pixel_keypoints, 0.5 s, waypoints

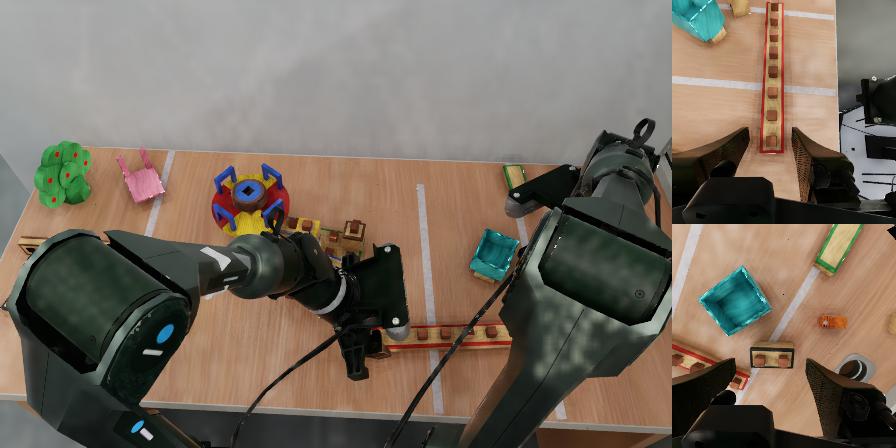R 309 62 757, 0 58 81, 88 -39 28, 85. L 60 148 732, 50 49 71, 4 81 -58, 53. Camera 712, 0 -58 -81

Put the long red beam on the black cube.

R749491500687590499745542501 L503616513549707509544629513
